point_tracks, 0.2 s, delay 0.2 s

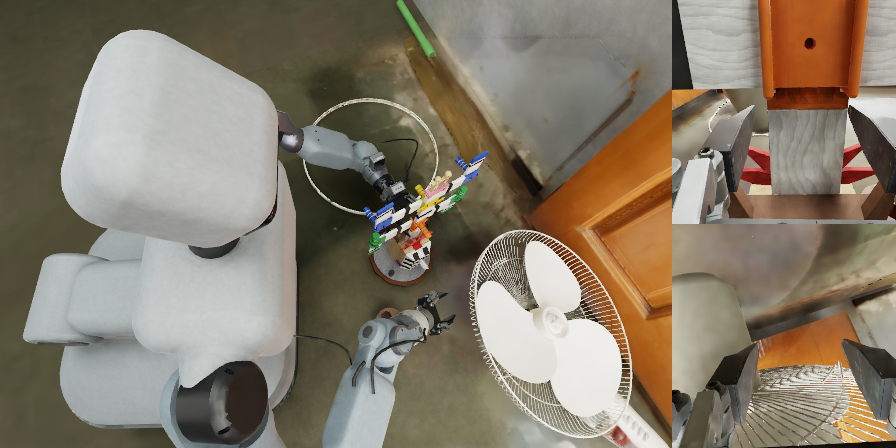R 297 213 1003, 69 -12 72, -29 -95 12, 57. L 234 16 1097, 50 77 -40, -87 46 -18, 60. Camera 1290, 0 -38 -93
0: (425.4, 318.6, 0.917)
1: (453.9, 319.6, 0.998)
2: (444.3, 291.0, 1.008)
10: (394.2, 198.4, 1.145)
11: (405.8, 236.1, 1.090)
12: (428.9, 223.1, 1.105)

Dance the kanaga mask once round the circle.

0: (425.4, 318.6, 0.917)
1: (454.0, 319.8, 0.998)
2: (444.2, 290.8, 1.008)
10: (393.7, 198.6, 1.145)
11: (411.2, 232.9, 1.094)
12: (422.6, 226.5, 1.101)
